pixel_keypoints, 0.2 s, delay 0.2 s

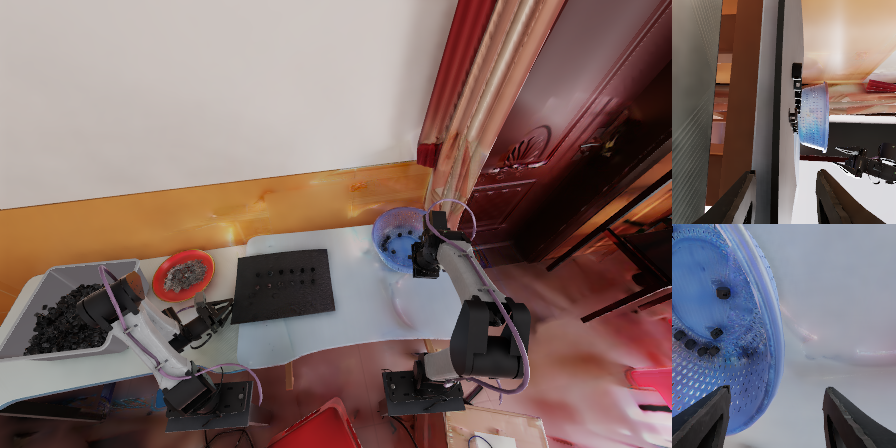R 260 133 842, 1 37 93, -5 93 -37, 50. L -355 271 895, 71 -48 52, 9 -66 -74, 31. Camera 944, 0 -62 -79

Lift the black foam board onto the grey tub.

R593547500581544502582581498 L365657503398616496401628504
